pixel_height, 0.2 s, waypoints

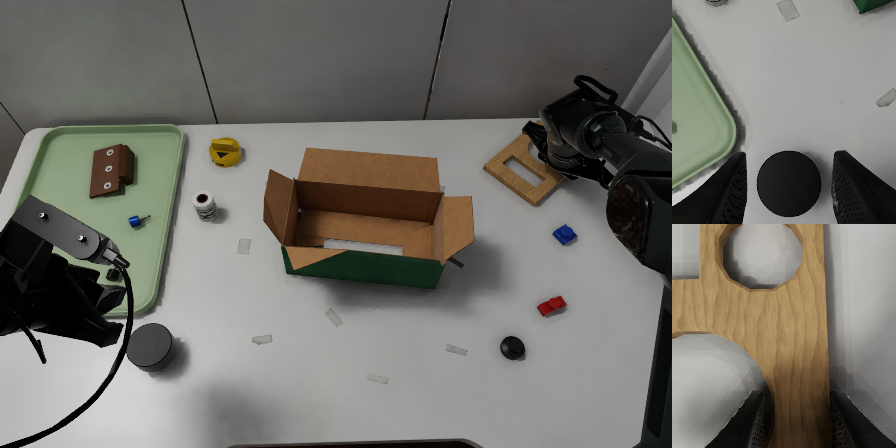R 410 684 551, 38 87 33, 66 -1 -75, 27. L -254 489 223, 28 83 48, 87 0 -50, 35. Camera 698, 0 85 53, 100 0 0

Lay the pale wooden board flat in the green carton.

R566164013502499500486 L104288209500499500501
